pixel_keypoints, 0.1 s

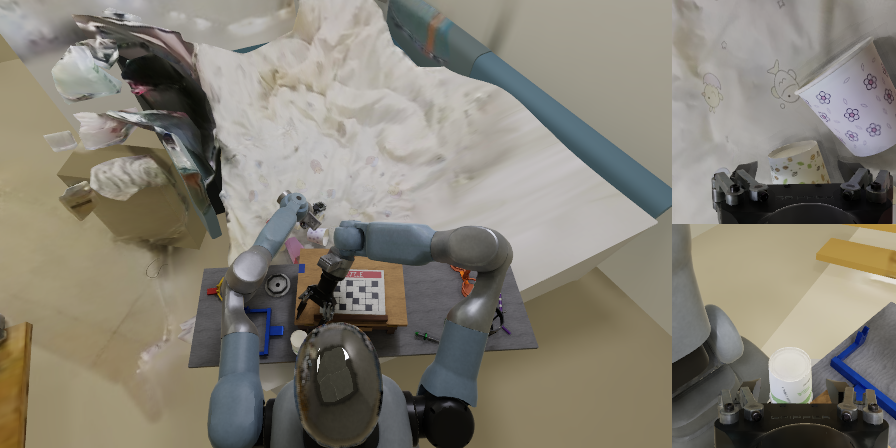R -85 293 1094, -43 87 25, -78 -49 39, 69. L -76 -28 1549, 22 9 97, -69 72 9, 84. Camera 1296, -2 -56 -83

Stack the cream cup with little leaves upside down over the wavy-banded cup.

R488600499484666497459637500 L473485501474501500489478501
